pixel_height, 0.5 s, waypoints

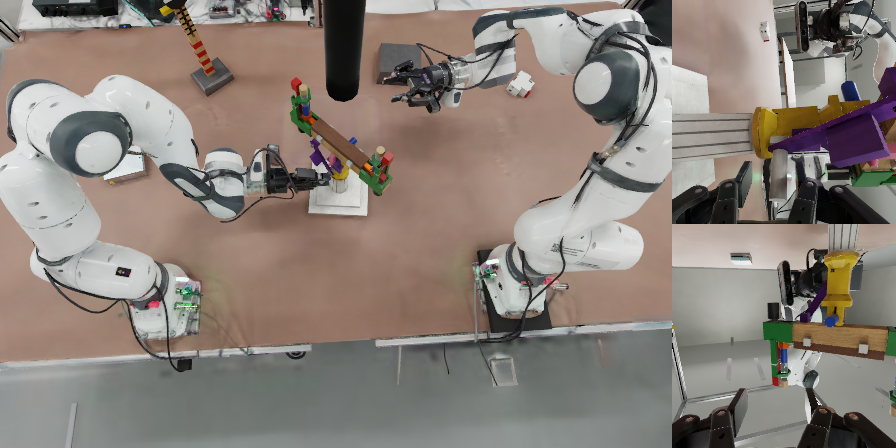R 146 871 646, -92 -15 -36, 36 3 -93, 54. L -32 1010 441, 99 11 7, 11 -99 -7, 40. Camera 1164, 0 96 29, 100 0 0

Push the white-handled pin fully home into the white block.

R391090294500500500501 L307186162501500499499
